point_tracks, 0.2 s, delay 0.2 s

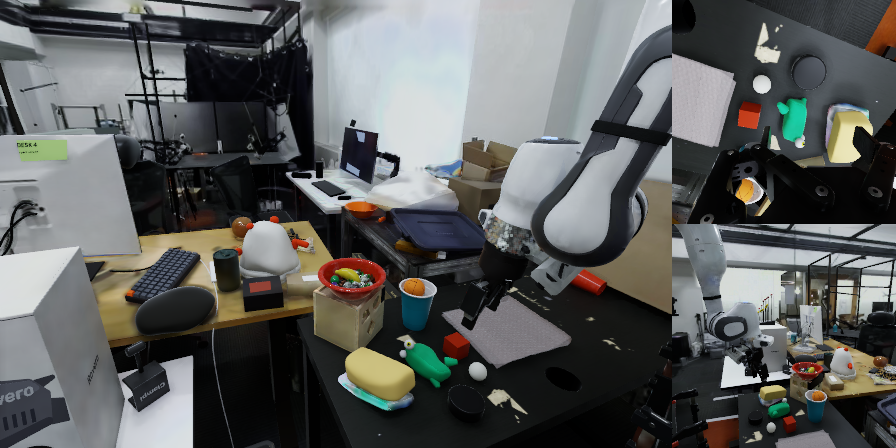R 278 182 631, -12 88 45, -77 21 -61, 88. Camera 597, 0 -94 -35
0: (500.3, 266.8, 0.577)
1: (492.2, 307.4, 0.664)
2: (464.3, 329.0, 0.598)

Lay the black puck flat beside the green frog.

0: (504.3, 266.6, 0.572)
1: (496.4, 307.8, 0.658)
2: (470.6, 331.2, 0.590)
